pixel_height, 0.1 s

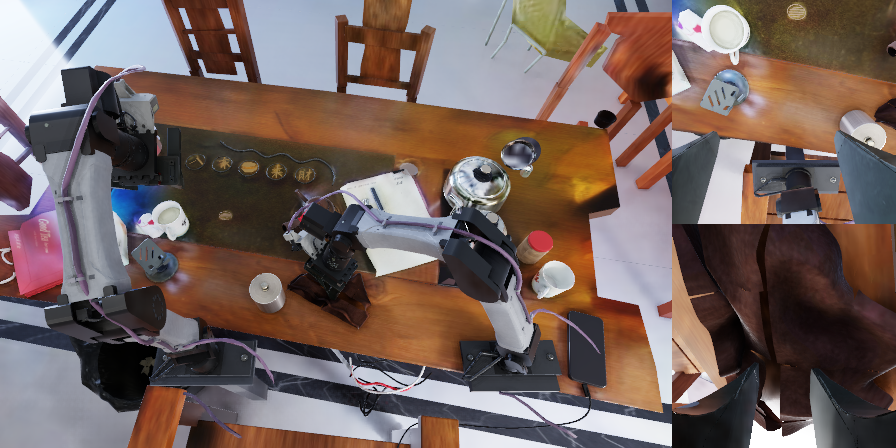R -12 882 309, -32 93 -19, 48 33 81, 36. L -347 595 424, -1 88 48, 100 0 1, 87. Camera 915, -1 87 49, 100 1 0

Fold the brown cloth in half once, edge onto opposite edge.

R333289036506499498523 L157182321500500500500
